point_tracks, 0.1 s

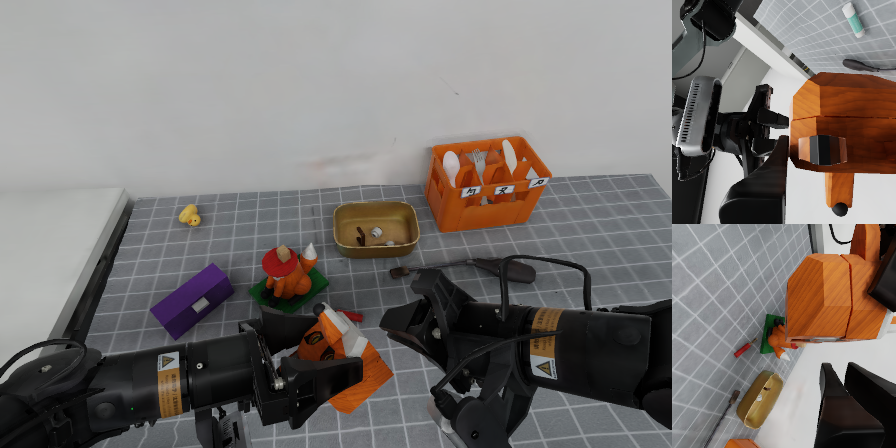R 61 102 375, -67 9 74, -55 -73 -41, 11. L -6 122 373, 93 -9 35, -36 -19 91, 82. Camera 616, -3 -66 -75
0: (522.8, 345.1, 0.287)
1: (404.7, 336.8, 0.382)
2: (389.7, 317.4, 0.369)
10: (201.1, 376.0, 0.331)
11: (314.1, 325.3, 0.419)
12: (350.9, 377.2, 0.326)

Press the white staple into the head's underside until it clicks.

0: (533.0, 342.0, 0.286)
1: (413.5, 333.5, 0.382)
2: (399.3, 314.2, 0.370)
10: (201.1, 376.9, 0.331)
11: (319.3, 334.9, 0.403)
12: (341.5, 365.4, 0.347)
